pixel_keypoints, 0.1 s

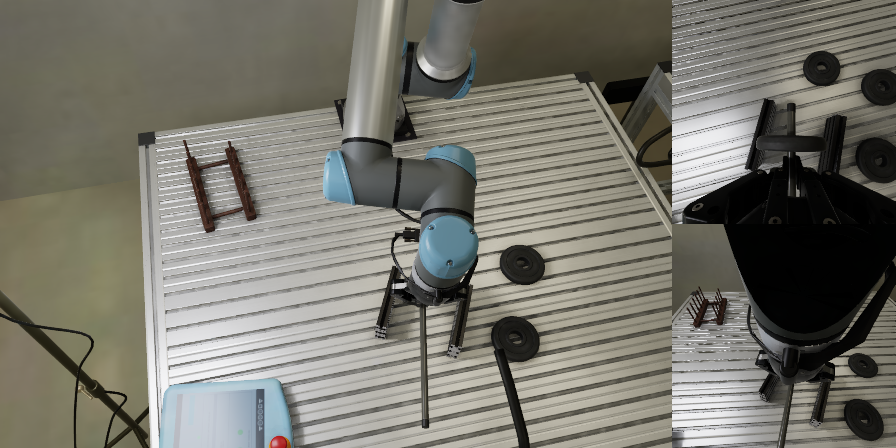R 157 138 1096, 1 36 93, 100 6 -3, 11. Camera 1126, 0 -55 -84

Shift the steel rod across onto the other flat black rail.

R593581505584606506595612503
